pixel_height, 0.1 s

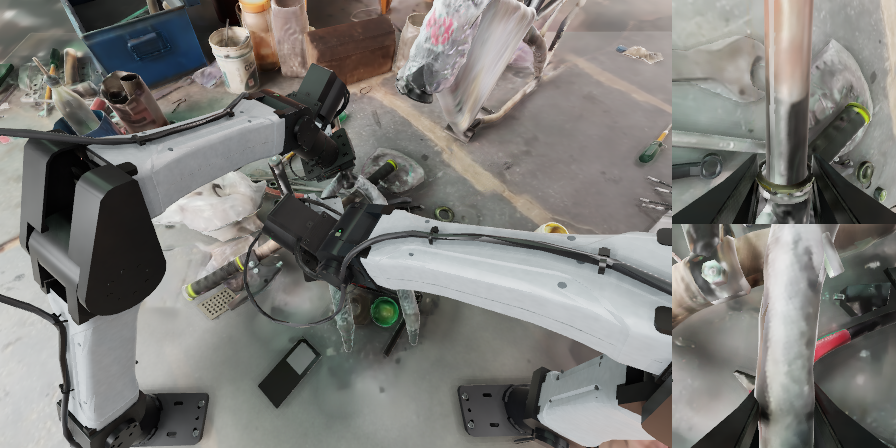R -8 487 201, -8 91 40, 98 -1 21, 29. L 18 461 393, 41 84 35, 87 -48 14, 37. Camera 551, 1 88 48, 100 -1 0

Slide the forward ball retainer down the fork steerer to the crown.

R330256062500499500538 L343168095497500497515
